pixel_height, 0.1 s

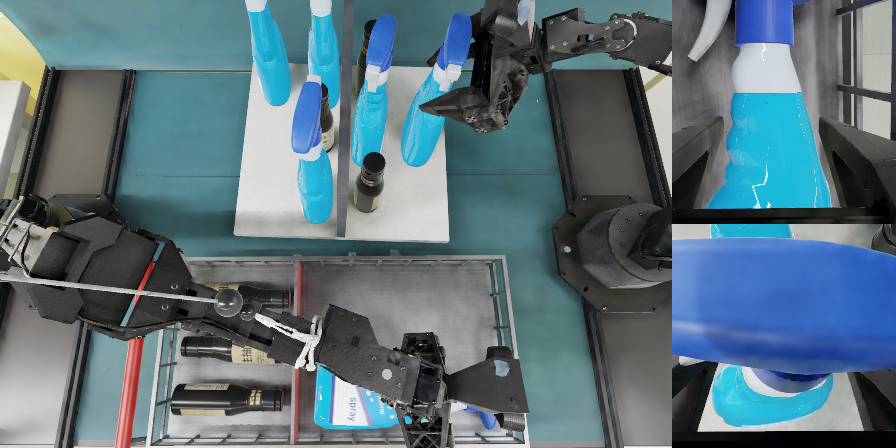R 135 459 333, -72 66 21, 21 -9 97, 63. L 143 624 -91, 38 90 -23, -4 -23 -97, 54. Camera 688, 0 96 28, 100 0 0

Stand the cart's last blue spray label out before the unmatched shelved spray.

R435082230501500501501 L434399056500500501501
